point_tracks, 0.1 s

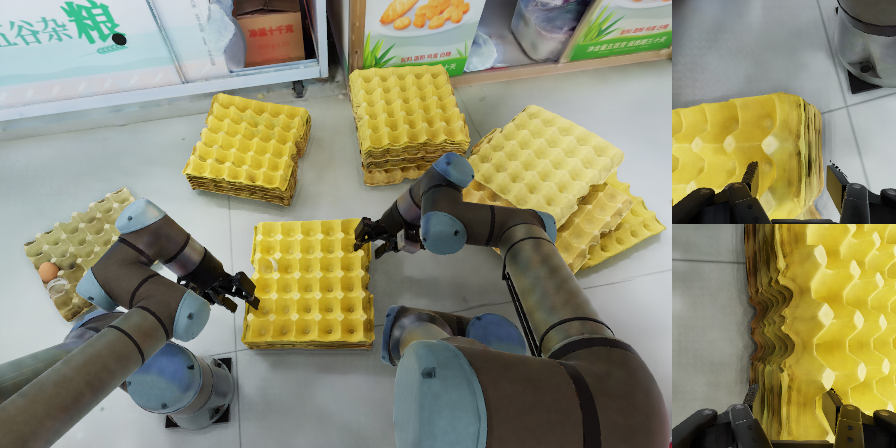R 76 62 957, -49 53 69, -87 -28 -41, 58. L -207 184 891, 49 64 59, -86 24 45, 62. Camera 962, -1 -50 -87
0: (396.8, 223.4, 0.874)
1: (380.4, 253.7, 0.973)
2: (353.5, 245.6, 0.941)
10: (208.1, 275.4, 0.820)
11: (231.0, 308.0, 0.910)
12: (258.4, 302.6, 0.873)

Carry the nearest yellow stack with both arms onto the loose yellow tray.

0: (396.8, 223.4, 0.874)
1: (380.4, 253.7, 0.973)
2: (353.5, 245.7, 0.941)
10: (210.6, 277.7, 0.825)
11: (233.1, 310.1, 0.914)
12: (260.5, 304.7, 0.877)
